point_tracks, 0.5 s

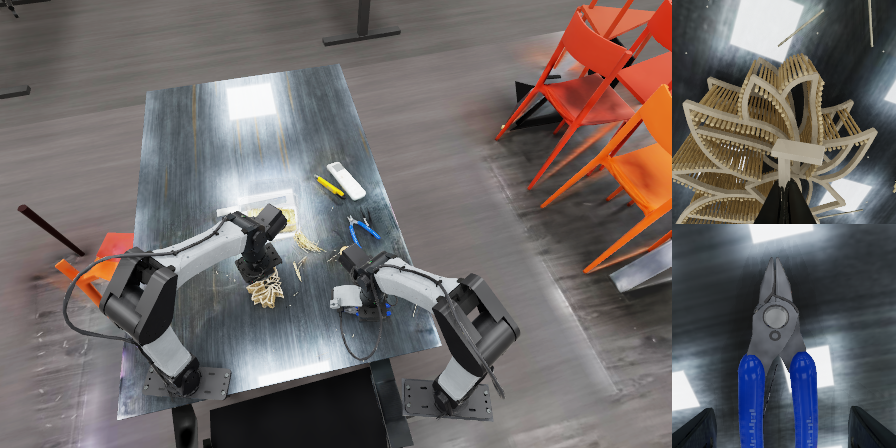R 87 225 957, -1 52 85, -4 -85 52, 61. L -191 137 960, 0 51 86, 84 -47 28, 2. Camera 949, 1 -53 -85
0: (373.1, 292.0, 0.854)
1: (370.0, 323.5, 0.935)
2: (367.4, 293.9, 0.978)
10: (255.8, 255.5, 0.857)
11: (268.2, 273.1, 0.963)
12: (260.7, 277.4, 0.957)

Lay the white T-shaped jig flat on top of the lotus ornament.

0: (373.3, 293.2, 0.856)
1: (370.6, 325.0, 0.936)
2: (368.4, 295.7, 0.979)
10: (255.2, 258.5, 0.862)
11: (266.3, 277.0, 0.966)
12: (259.7, 280.7, 0.960)
